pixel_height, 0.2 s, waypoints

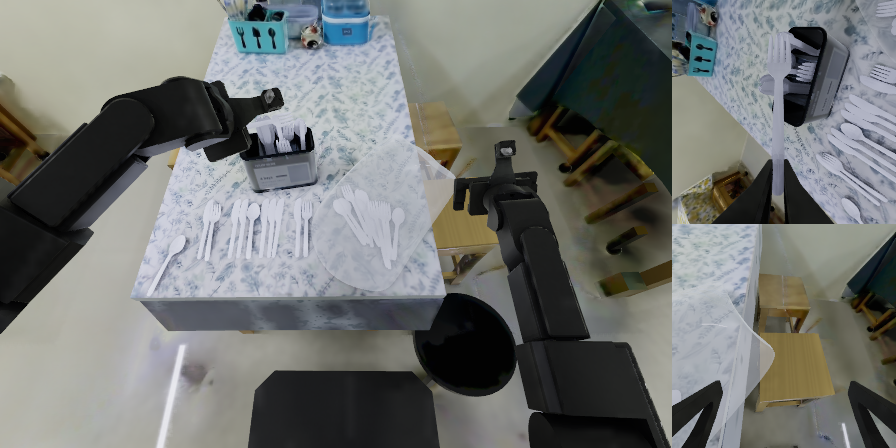R 311 498 395, 11 52 85, 98 -17 -2, 99. L -179 369 410, -1 74 68, 34 64 -69, 8. Base. Camera 652, 0 86 50, 100 0 0

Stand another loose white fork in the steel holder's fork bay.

R483181154 L238110308496530529492 B500500500
